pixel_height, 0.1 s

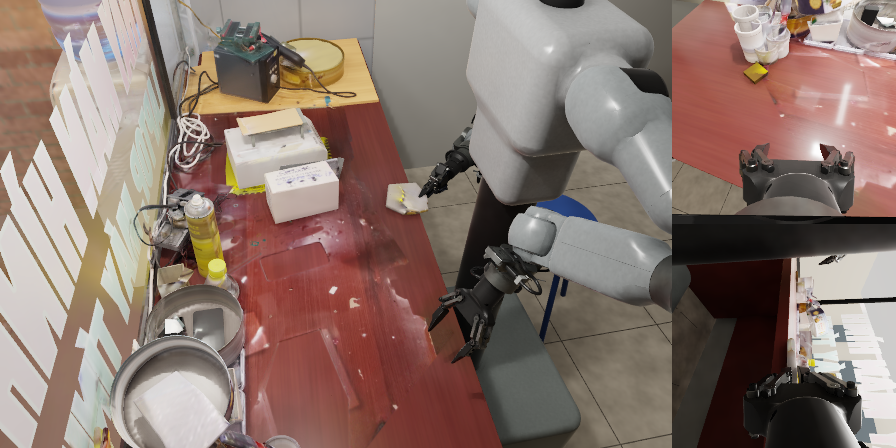R 238 993 1117, -67 10 -73, -7 -99 -8, 12. L 208 898 577, -51 82 -25, -44 1 90, 81. Camera 1006, 0 70 71, 100 0 0

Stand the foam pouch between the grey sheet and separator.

R421197010501500499488 L442344108500500500499
